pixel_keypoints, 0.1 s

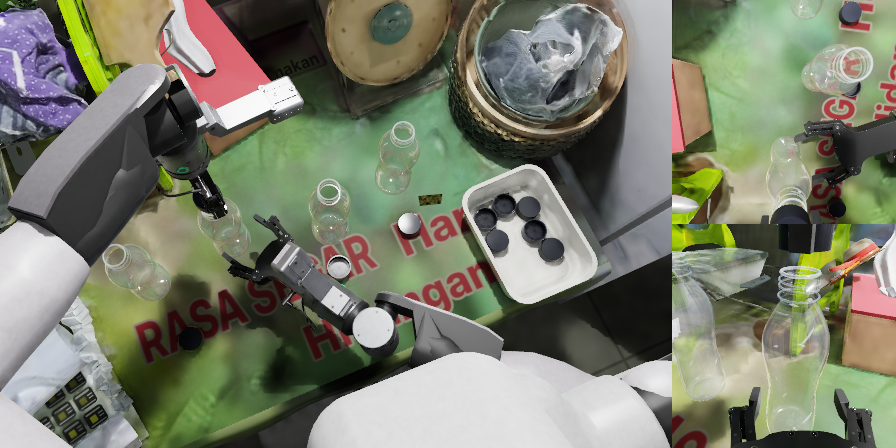R -142 25 1037, -78 -50 37, 60 -77 22, 70. L -176 -41 914, 0 28 96, 51 82 -24, 40. Camera 1104, 0 -28 -96

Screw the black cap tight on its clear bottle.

R462579505386554504423484505 L357414503380470508373452498
